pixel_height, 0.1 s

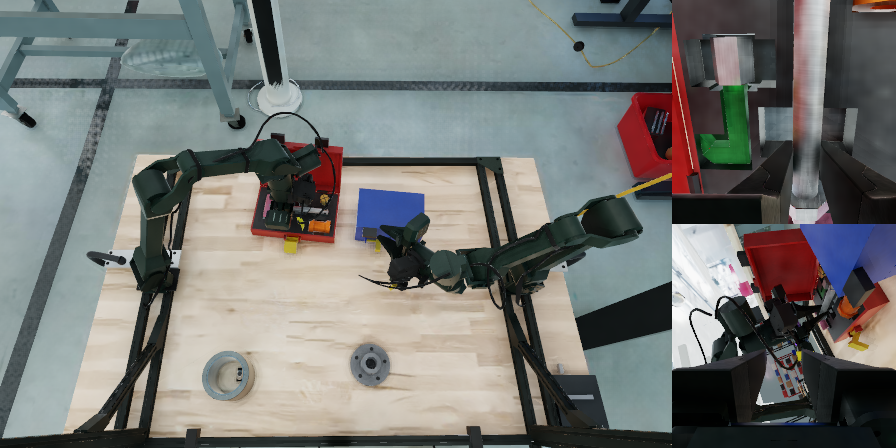R 117 829 372, -73 19 66, -9 92 -37, 28. L -131 952 507, 0 100 3, -11 3 -99, 14. Camera 1007, 1 90 43, 100 -1 0

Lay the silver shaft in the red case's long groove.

R384233178500500500501 L285208048500499500486
